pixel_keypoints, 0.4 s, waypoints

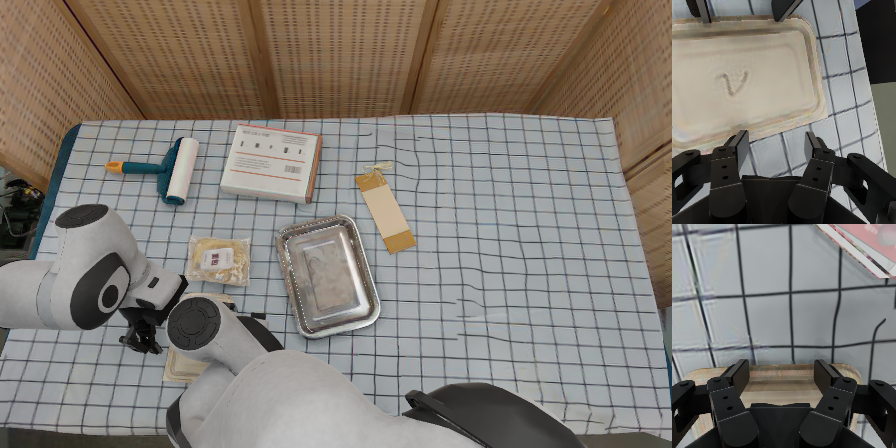R -221 244 818, -12 36 93, -9 93 -37, 60. L -345 222 801, 6 72 69, -27 68 -68, 50. Camera 870, 1 -37 -93

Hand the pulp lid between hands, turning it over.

R382671495395648497388713493 L300620488318688502334644494
